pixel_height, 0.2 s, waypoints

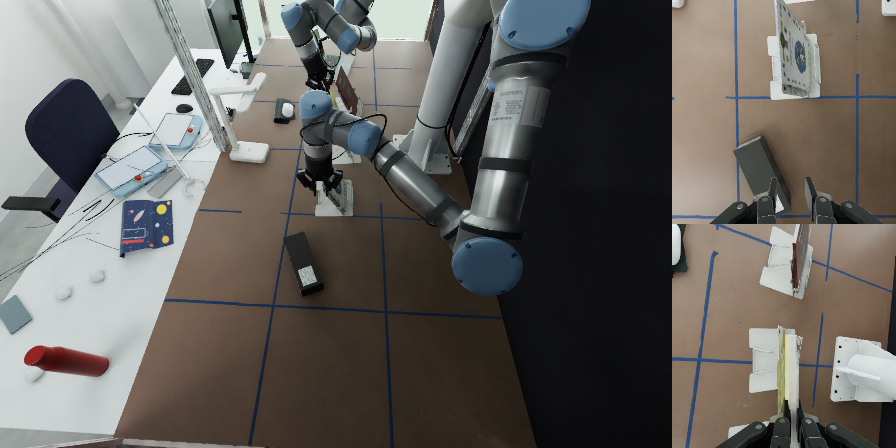R -39 696 1113, 36 93 3, 93 -36 5, 9. L -50 701 580, 0 100 0, 100 0 -6, 34. Camera 1008, 0 84 55, 100 0 0

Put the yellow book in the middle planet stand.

R327099284499500501491 L321192307500500500499
